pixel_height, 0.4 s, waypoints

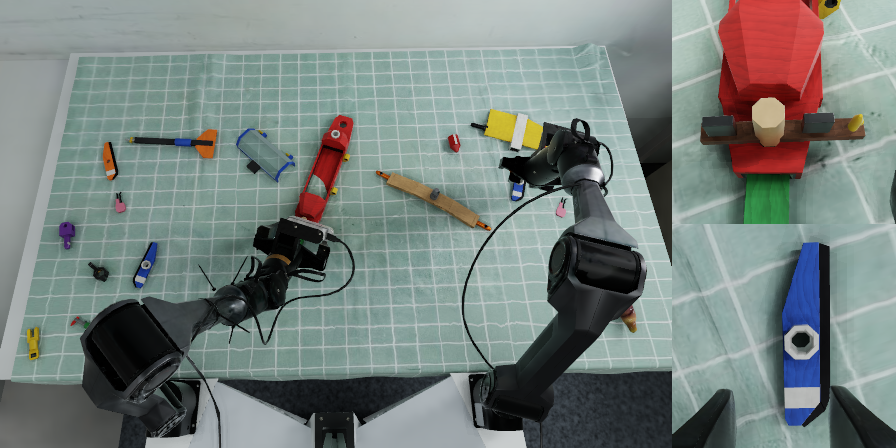R 404 867 434, 3 97 24, 96 3 -28, 39. L -71 885 310, 22 69 69, 95 1 -32, 96. Camera 928, 0 93 36, 100 0 0

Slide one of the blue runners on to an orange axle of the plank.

R526178055502500497499 L301236043499500499501
